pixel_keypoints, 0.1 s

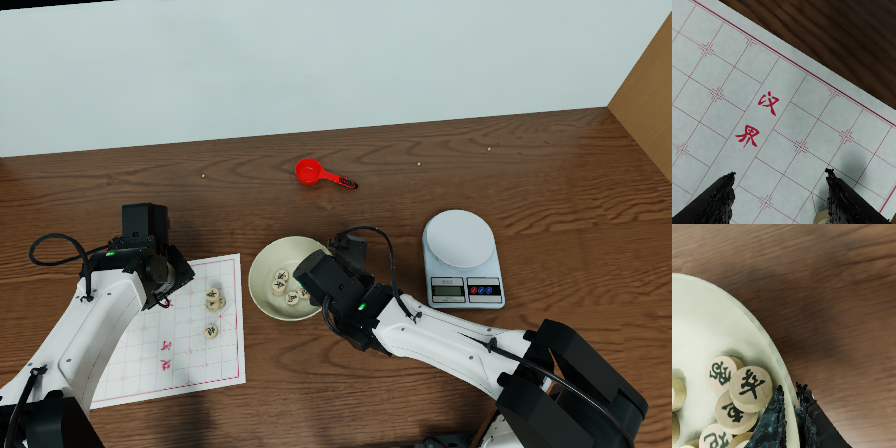R -1 95 766, -14 -20 97, 98 14 17, 8. L -318 104 756, -27 18 95, 76 -56 33, 37. Camera 813, -2 -50 -87

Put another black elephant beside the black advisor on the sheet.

R509610500494574501505576499 L335554483353551484331579486
